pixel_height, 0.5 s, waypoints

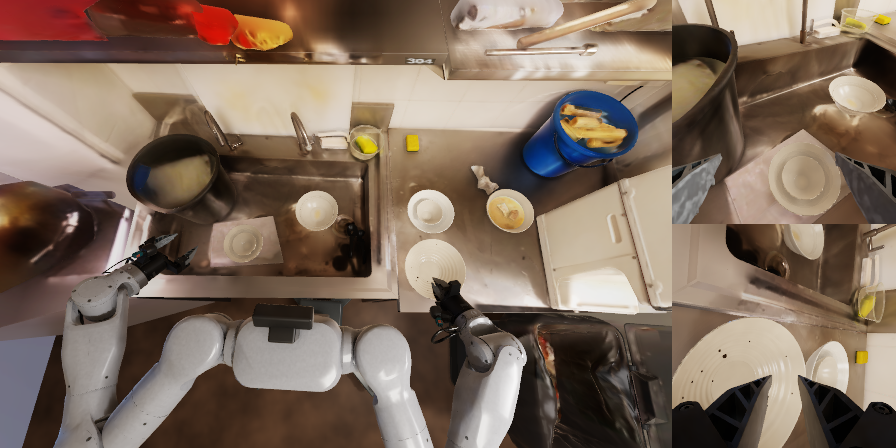R 297 810 69, -21 69 69, -4 -72 70, 18. L -479 808 192, 38 58 72, 89 0 -46, 83. Camera 1140, 0 95 30, 100 0 0

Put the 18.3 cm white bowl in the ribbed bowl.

R395237269501478523501
